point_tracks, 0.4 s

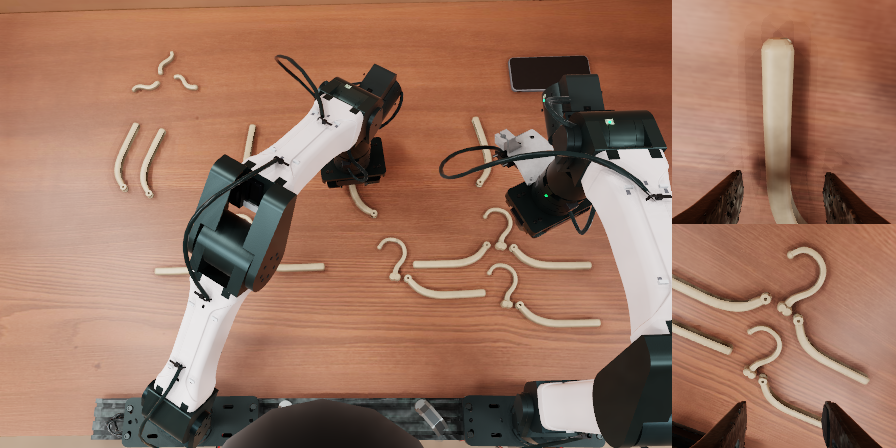R 276 -10 795, 3 31 95, 89 -44 12, 38. L 28 -75 981, 3 33 94, 99 -11 1, 39. Camera 930, -3 -31 -95
0: (563.7, 185.2, 0.681)
1: (515.5, 226.1, 0.792)
2: (551.0, 208.1, 0.799)
10: (351.6, 149.3, 0.868)
11: (369.0, 178.7, 0.981)
12: (334.9, 182.5, 0.981)

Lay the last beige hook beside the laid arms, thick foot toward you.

0: (542.9, 198.0, 0.703)
1: (495.4, 230.6, 0.817)
2: (536.0, 225.8, 0.818)
10: (320.4, 128.0, 0.844)
11: (342.5, 162.3, 0.957)
12: (308.4, 156.7, 0.962)
